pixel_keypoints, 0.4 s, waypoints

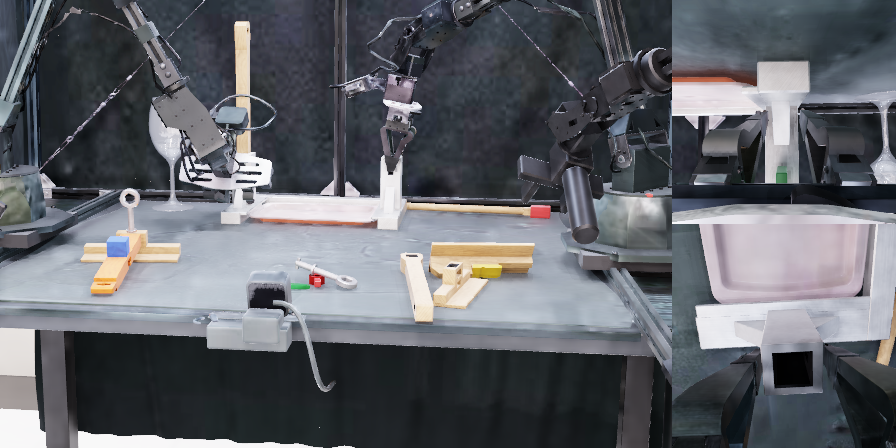R 94 -105 1702, -21 95 22, 15 -19 97, 38. L -170 -45 1713, 12 34 93, -99 -5 14, 30. Camera 321, 1 -98 -19

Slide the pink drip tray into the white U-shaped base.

R571307500554411510555408489 L387422500397461499408462501
